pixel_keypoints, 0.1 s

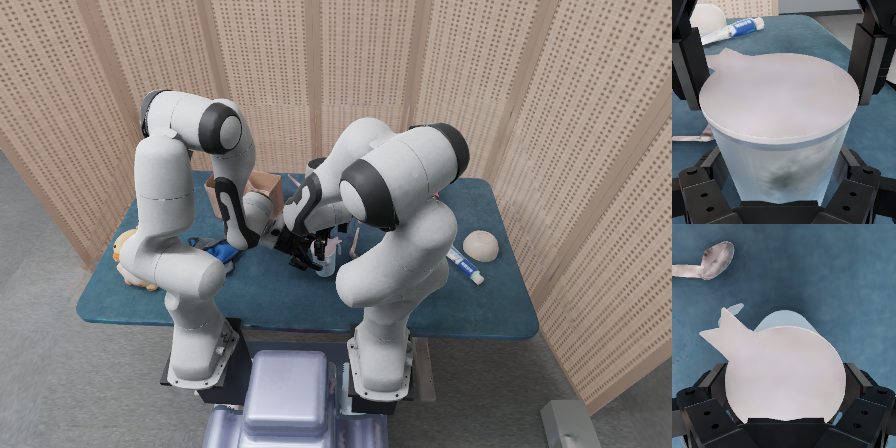R -37 74 1243, 0 70 72, -20 70 -68, 77. L -45 110 1283, 89 43 15, -23 70 -67, 69. Camera 1066, 0 -69 -72

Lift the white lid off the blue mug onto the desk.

R486487488489518479485538500 L453528502484561514488543493
